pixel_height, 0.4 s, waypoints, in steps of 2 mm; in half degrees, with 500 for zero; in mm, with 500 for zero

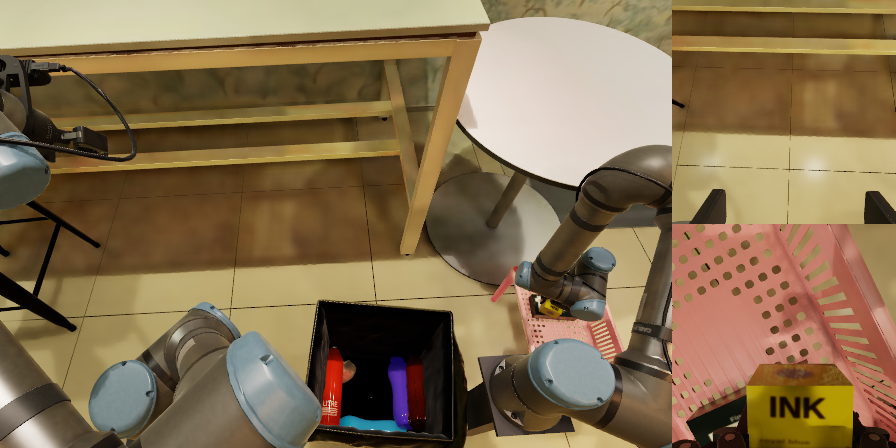R 693 1254 465, 0 100 -5, -87 3 50, 55. L -462 513 472, -4 89 46, 100 0 8, 87. Camera 1548, -2 85 53, 100 2 0

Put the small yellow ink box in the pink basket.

R566329126497522501461 L080155518500500500501
